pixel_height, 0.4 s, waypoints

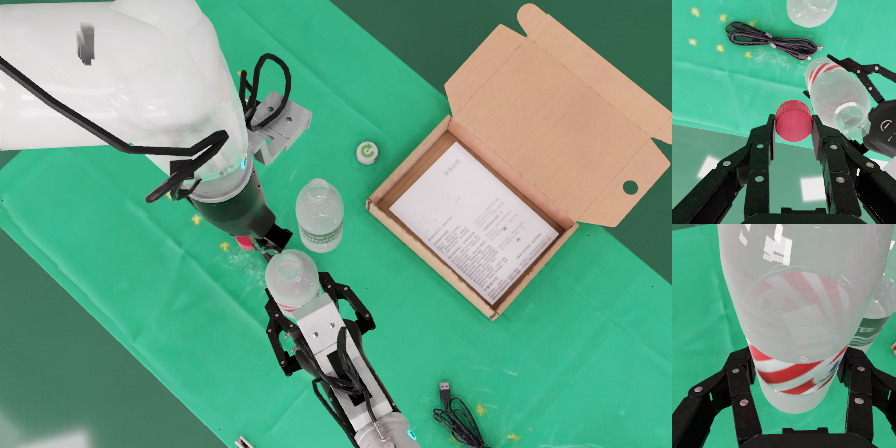R -55 1049 187, -41 53 74, 87 0 48, 59. L -96 885 211, 1 100 1, 86 0 -52, 30. Camera 1181, 0 97 24, 100 0 0

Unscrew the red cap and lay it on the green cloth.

R366278109500537501459 L227251140499499501470
